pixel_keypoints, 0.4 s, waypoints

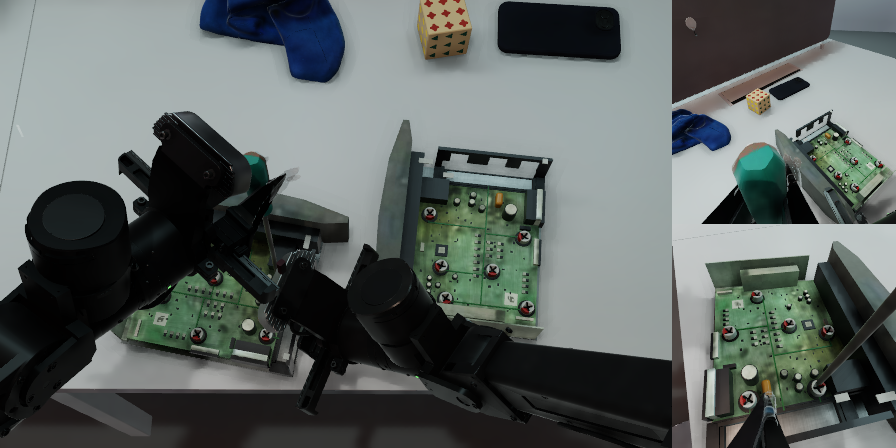R -53 95 809, -75 -9 65, 38 -86 33, 0. L -61 -38 649, 66 -52 53, 72 63 -28, 19. Camera 847, -2 -38 -93

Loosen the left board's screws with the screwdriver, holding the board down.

R543671507451656511459630511 L325569520438453525420433515
